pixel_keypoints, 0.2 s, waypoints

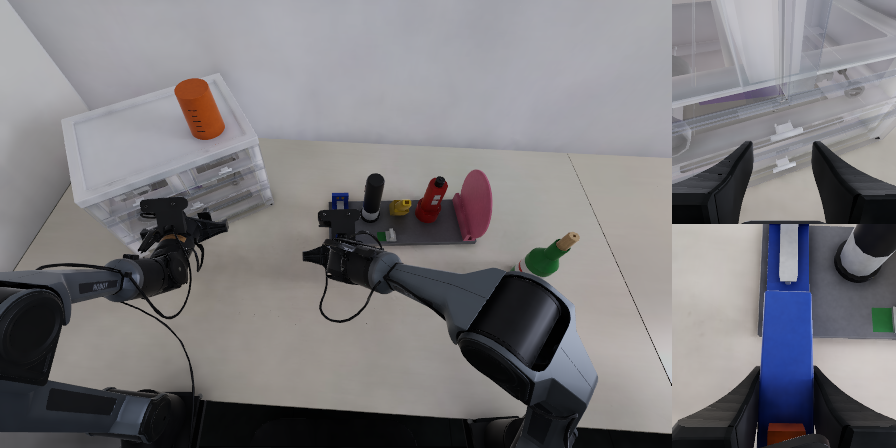R 14 64 733, -1 3 100, 100 -3 1, 34. L -310 -20 715, -14 -46 88, 99 -12 10, 46. Camera 709, 1 -53 -85

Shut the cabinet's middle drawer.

R508548500502543500510542500 L341538470372491474343496475
